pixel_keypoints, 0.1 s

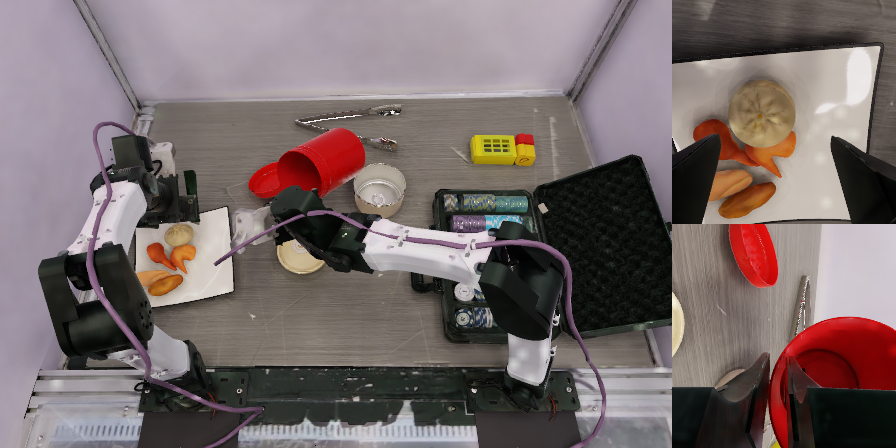R -77 -50 913, -48 -37 80, -4 -90 -44, 11. L -335 -12 998, 0 4 100, 99 -10 0, 81. Camera 943, -3 -50 -86

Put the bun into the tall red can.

R489495500461468497460454503 L316483501360487502315494501
